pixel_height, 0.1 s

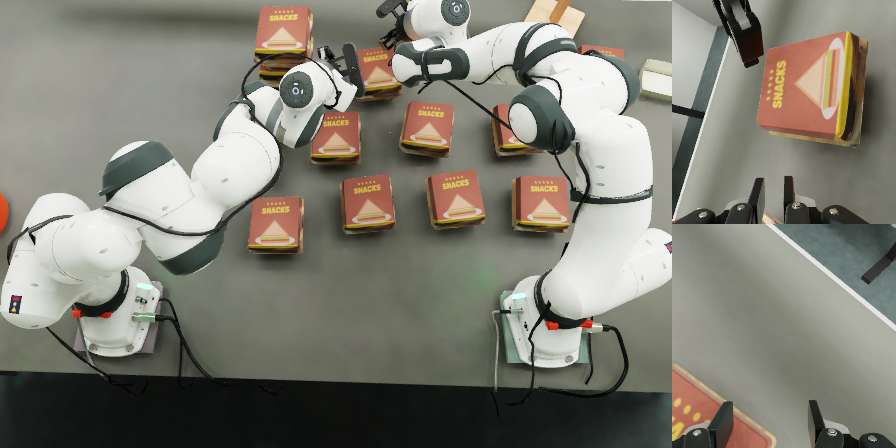R 154 1111 953, -29 81 52, 72 -17 67, 57. L 2 1060 790, 24 72 66, 27 60 -75, 18. Camera 1242, 0 94 33, 100 0 0

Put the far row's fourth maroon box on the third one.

R396041133500482494499 L343063149503500512500
